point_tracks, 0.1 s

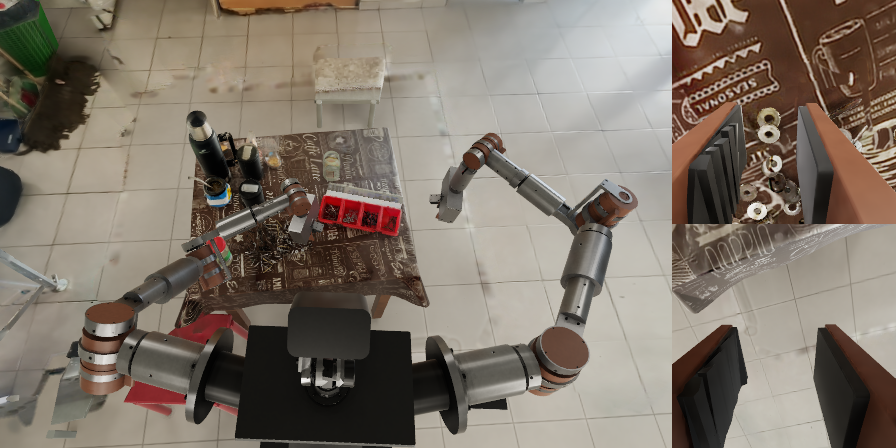R 336 -41 1320, -7 44 89, 20 -87 45, 30. L -85 35 1430, 16 50 85, -30 85 -44, 21. Camera 1332, 2 -46 -89
0: (453.3, 191.9, 1.213)
1: (440.6, 218.0, 1.309)
2: (441.9, 204.4, 1.332)
10: (303.5, 216.2, 1.328)
11: (309.5, 239.1, 1.421)
12: (313.3, 229.0, 1.439)

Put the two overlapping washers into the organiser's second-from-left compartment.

0: (453.3, 191.9, 1.213)
1: (440.6, 218.0, 1.309)
2: (442.0, 204.4, 1.332)
10: (303.0, 216.6, 1.330)
11: (309.6, 239.2, 1.423)
12: (313.4, 229.1, 1.441)
